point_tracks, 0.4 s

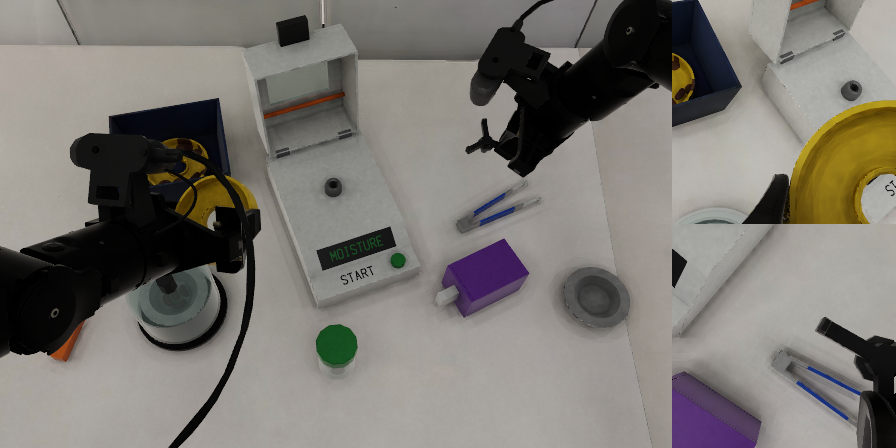R 193 -88 702, -29 32 90, 49 -76 42, 6. L -119 -7 585, 39 -25 89, 92 9 -38, 86. Camera 713, 0 -49 -87
0: (576.1, 91.9, 0.594)
1: (503.6, 154.2, 0.696)
2: (512.1, 137.9, 0.707)
10: (119.7, 254.4, 0.478)
11: (258.0, 221.8, 0.565)
12: (162.4, 212.5, 0.605)

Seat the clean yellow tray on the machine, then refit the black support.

0: (575.9, 92.0, 0.594)
1: (504.4, 152.6, 0.698)
2: (511.0, 139.9, 0.706)
10: (151.8, 183.5, 0.493)
11: (274.8, 165.6, 0.586)
12: (183.6, 162.1, 0.620)
